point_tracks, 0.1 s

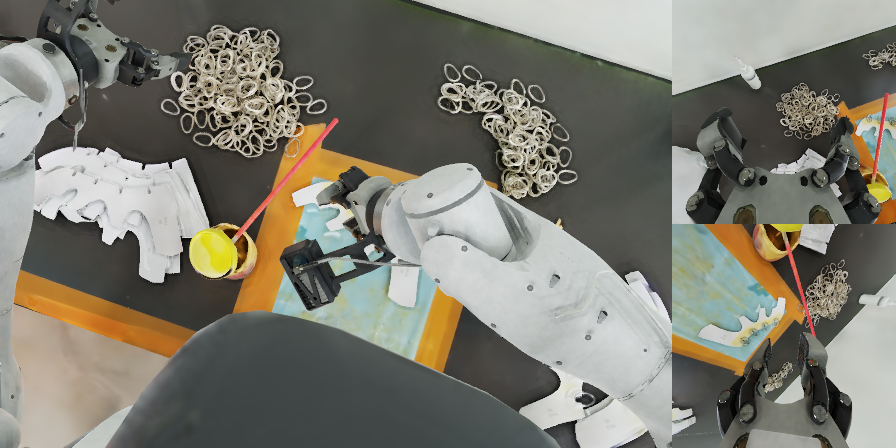R 8 -21 888, -42 -9 90, -45 -84 -30, 37. L -223 -234 885, 46 -53 71, 80 59 -9, 120. Camera 1038, 0 -18 -98
0: (392.6, 214.3, 0.780)
1: (353.5, 226.3, 0.897)
2: (331.8, 185.3, 0.880)
10: (73.5, 62.7, 0.799)
11: (193.2, 58.6, 0.878)
12: (100.0, -8.9, 0.891)

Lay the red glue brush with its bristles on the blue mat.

0: (349.7, 197.4, 0.786)
1: (329.7, 216.5, 0.905)
2: (297.7, 182.7, 0.891)
